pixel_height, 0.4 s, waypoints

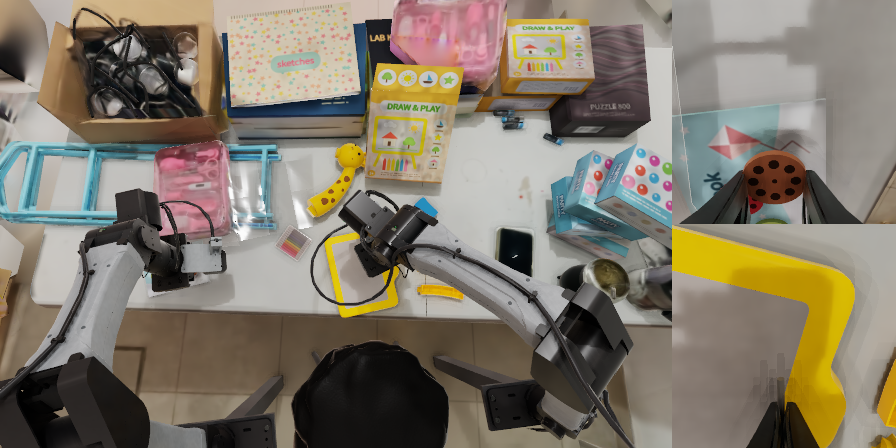R 90 747 127, -3 100 4, 89 1 45, 5. L -308 748 101, 0 100 -2, 16 -1 -99, 29. Camera 789, 0 97 25, 100 0 0

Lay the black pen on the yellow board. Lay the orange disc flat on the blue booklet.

R374252037506505502495 L189270026500497499489
